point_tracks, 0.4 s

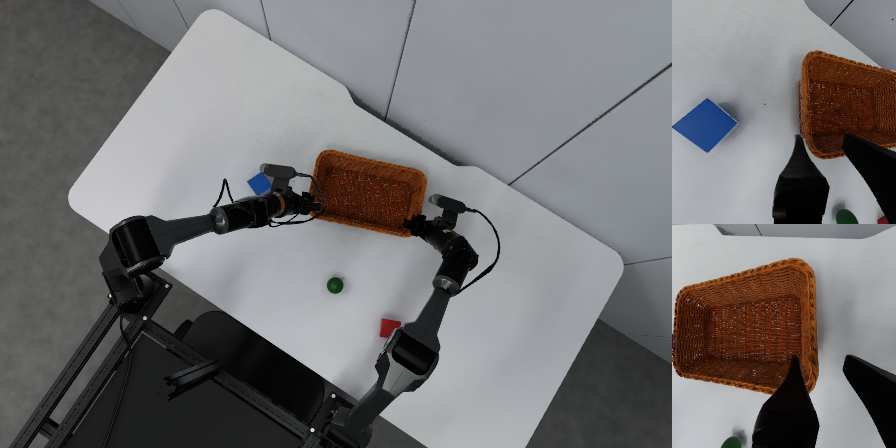R 222 -5 1360, -20 -32 93, 92 26 29, 49. L -87 -67 1344, 37 -20 91, 92 15 -35, 49. Camera 1432, 0 -16 -99
0: (442.0, 238.2, 1.249)
1: (412.0, 218.3, 1.350)
2: (435.7, 225.5, 1.370)
10: (278.5, 205.2, 1.236)
11: (313.7, 199.2, 1.332)
12: (288.7, 195.4, 1.357)

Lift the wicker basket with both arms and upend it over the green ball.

0: (442.0, 238.1, 1.249)
1: (412.1, 218.2, 1.350)
2: (435.6, 225.4, 1.370)
10: (280.5, 202.5, 1.247)
11: (315.4, 196.3, 1.343)
12: (291.0, 192.6, 1.367)
